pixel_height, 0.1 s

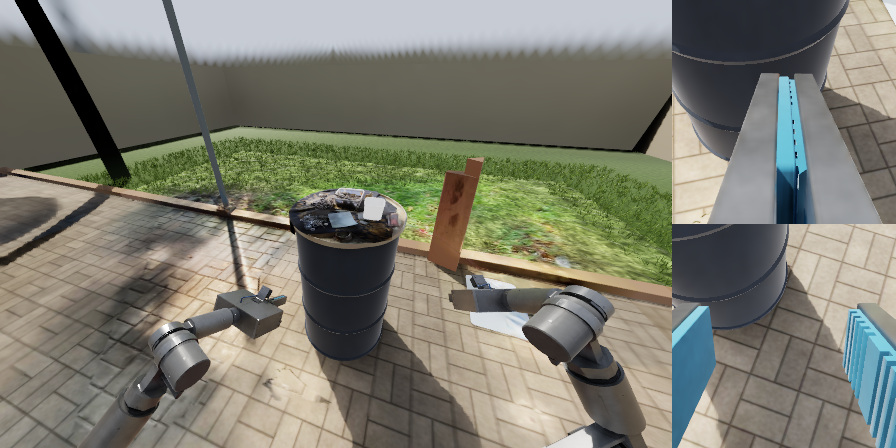R 347 483 396, -2 76 65, 100 0 3, 44. L -158 535 427, 44 56 71, 86 -3 -51, 0. Base. Camera 555, 0 53 85, 100 -1 0

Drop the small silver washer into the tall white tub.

R467292105499499499501 L293290058504510499500 B500500500
